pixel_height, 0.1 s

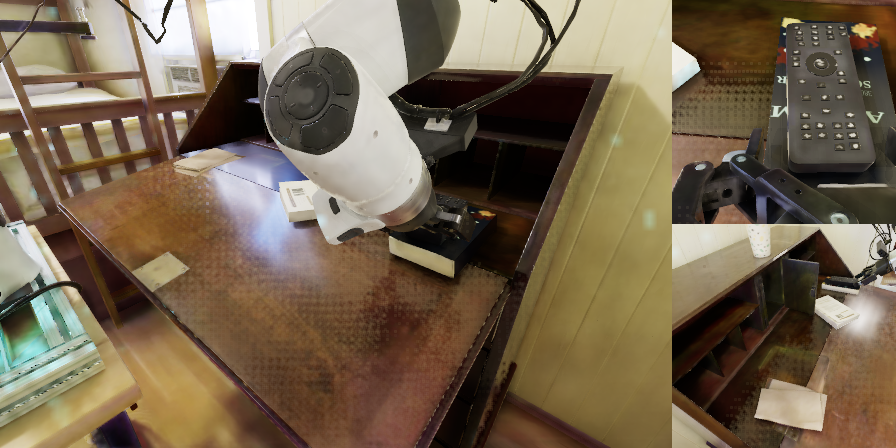R 137 245 443, 45 63 64, 82 0 -57, 84. Camera 292, 0 48 88, 100 1 0

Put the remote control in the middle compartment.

R427226048500500499496
